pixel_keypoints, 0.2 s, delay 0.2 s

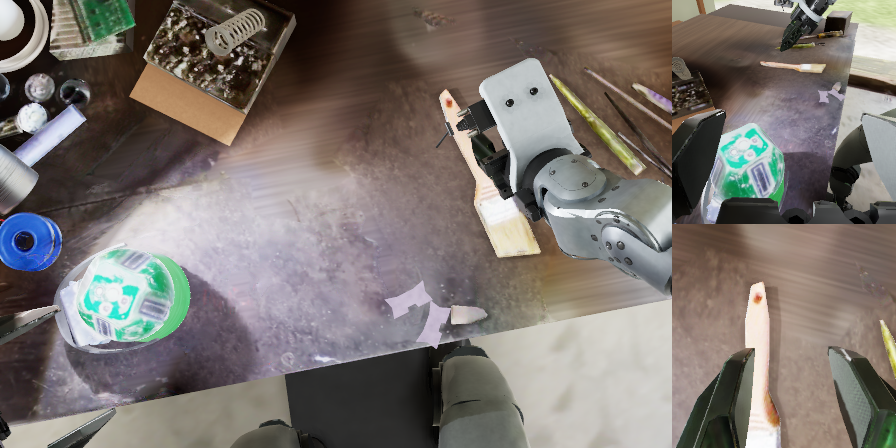R 147 -84 815, -22 -45 87, 91 -42 1, 39. L -192 105 675, 85 -46 25, 50 86 -11, 81. Camera 859, -3 -10 -100

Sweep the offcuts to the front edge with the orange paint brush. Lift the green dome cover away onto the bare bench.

R778445465667365455733312457 L111841500274808500208620500
